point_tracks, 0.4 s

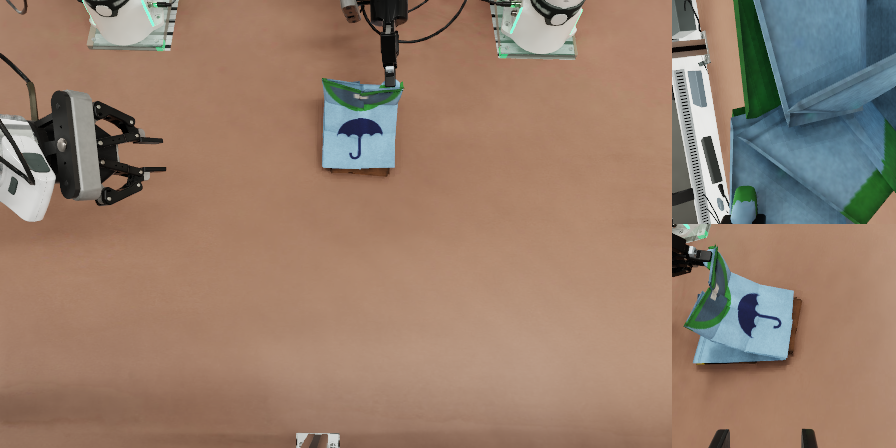R -266 -100 719, 59 -9 80, 9 99 5, 39. L 111 -292 1000, 3 99 14, 17 -14 98, 12. Camera 1040, 0 -32 -95
0: (70.9, 153.9, 0.623)
1: (152.4, 135.5, 0.717)
2: (156.7, 175.6, 0.720)
10: (389.3, 19.7, 0.983)
11: (390.9, 82.3, 1.015)
12: (390.0, 80.2, 0.985)

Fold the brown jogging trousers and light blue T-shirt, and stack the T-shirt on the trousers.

0: (71.0, 153.9, 0.623)
1: (152.4, 135.7, 0.717)
2: (156.7, 175.4, 0.720)
10: (383.8, 17.3, 1.051)
11: (385.9, 75.6, 1.078)
12: (385.4, 74.2, 1.058)
